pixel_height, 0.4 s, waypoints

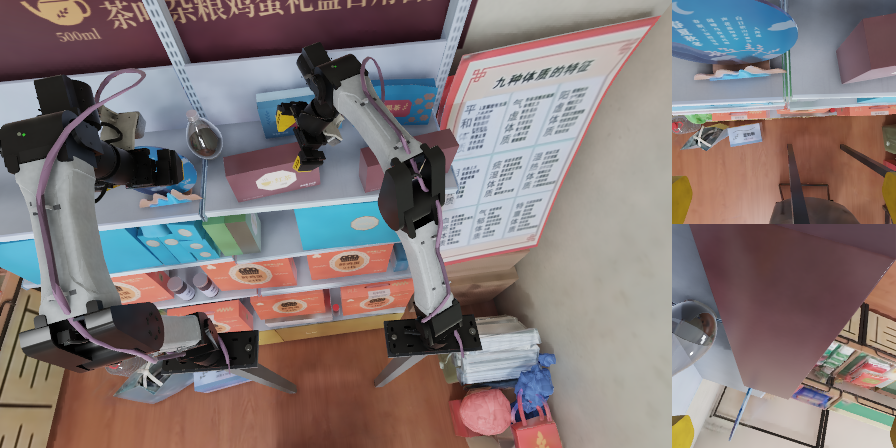R -116 627 535, -60 80 -2, 37 26 -89, 94. L -363 537 391, -3 90 44, 99 -2 10, 94. Camera 1093, -2 88 47, 100 2 0

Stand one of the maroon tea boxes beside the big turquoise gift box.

R299144441462511520501 L147176556500500500501
